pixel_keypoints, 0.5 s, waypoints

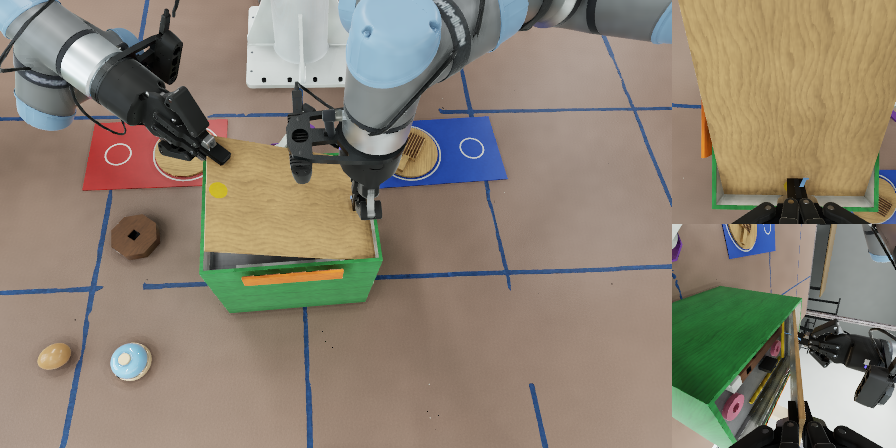R -161 -92 595, 79 60 11, 42 -41 -81, 6. L 35 -33 643, -4 41 91, -10 -91 41, 0. Camera 810, 4 -41 -91

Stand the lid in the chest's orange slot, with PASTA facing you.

R307313489381402485383390493 L539343387522401420526454394
